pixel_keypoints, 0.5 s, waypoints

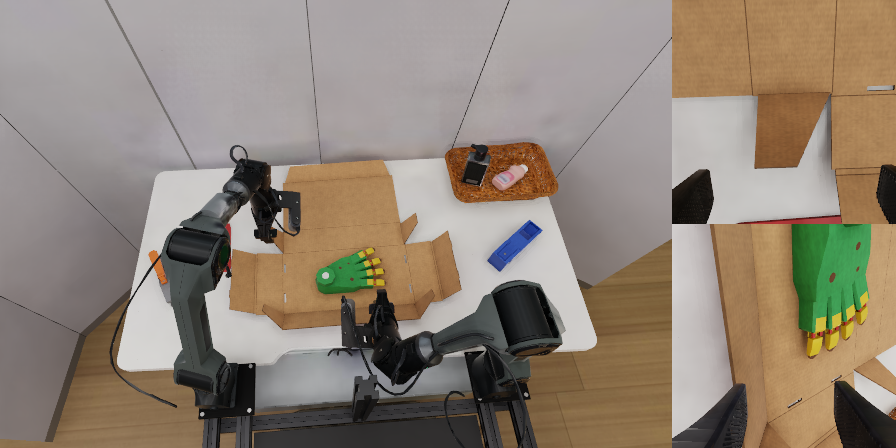R 99 211 960, -2 -18 98, -5 -98 -18, 47. L -175 0 1083, 1 50 87, 7 86 -50, 90. Camera 1051, -2 -48 -88

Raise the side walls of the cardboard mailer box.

R548680516543666515541623513 L427463498434530497434472500
